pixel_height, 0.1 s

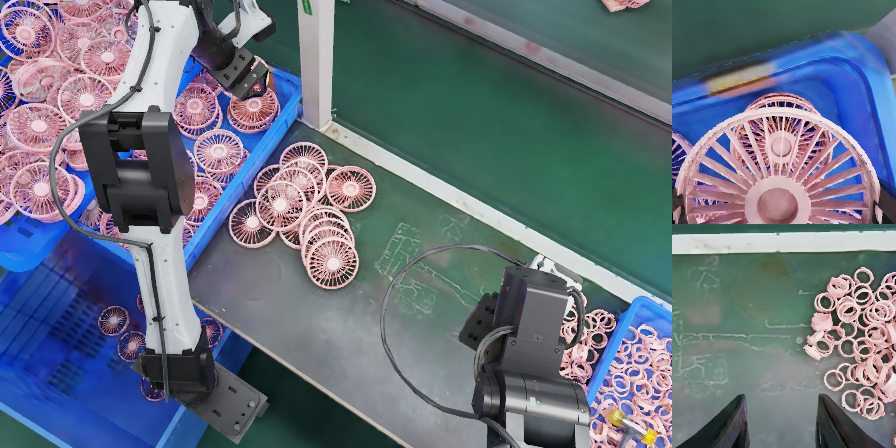R 224 664 142, 29 82 49, 85 1 -53, 35. L -161 732 579, 26 93 27, 71 1 -70, 88. Camera 868, 0 93 38, 100 0 0

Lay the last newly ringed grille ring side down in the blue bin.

R511318202498501498499 L240084124493503503494
